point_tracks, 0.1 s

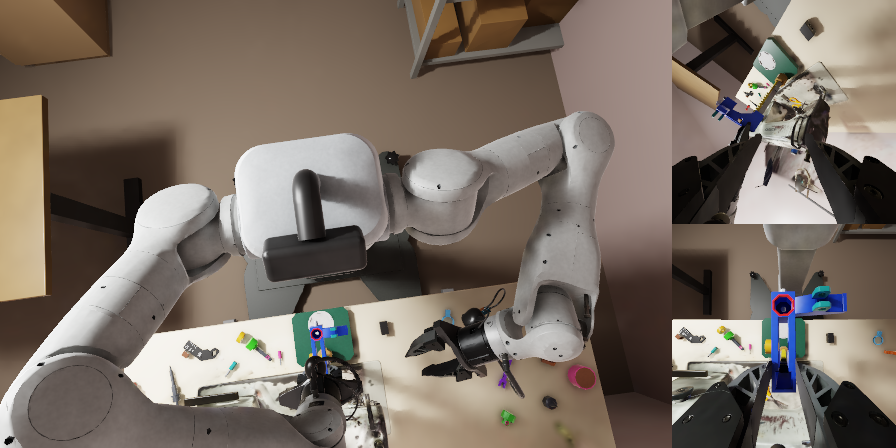R -30 289 782, -3 -10 99, 99 -14 2, 26. L 159 268 753, -72 44 54, 65 70 30, 60. Camera 1047, 0 -16 -99
0: (320.7, 399.2, 0.663)
1: (309.8, 368.4, 0.782)
2: (332.3, 365.1, 0.782)
10: (473.1, 344.8, 0.688)
11: (429.1, 373.4, 0.765)
12: (405.0, 349.3, 0.741)

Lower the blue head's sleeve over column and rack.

0: (321.2, 396.7, 0.679)
1: (316.6, 365.9, 0.798)
2: (326.2, 364.4, 0.799)
10: (473.1, 345.0, 0.688)
11: (429.1, 373.5, 0.765)
12: (405.0, 349.4, 0.741)
